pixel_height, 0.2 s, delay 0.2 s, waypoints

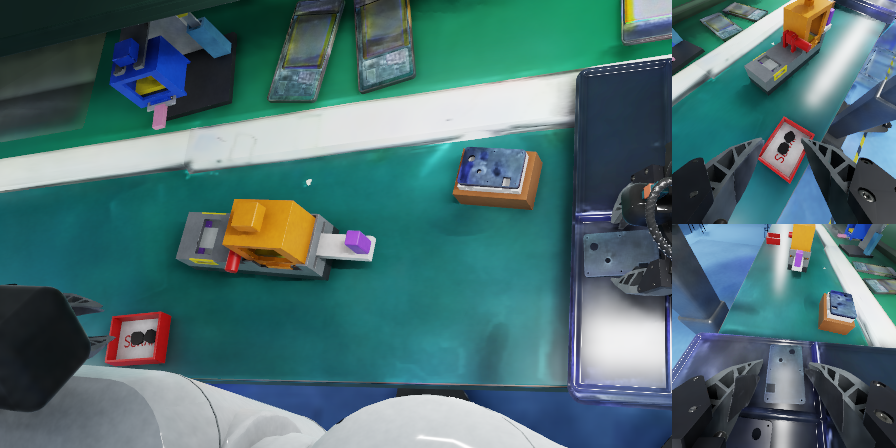R -67 766 291, -70 71 12, 10 -7 99, 56. L -707 737 293, 51 81 29, 49 0 -87, 45. Camera 817, -41 82 41, 89 45 0

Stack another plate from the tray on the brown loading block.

R628253043498501500499 L098325080500499500501
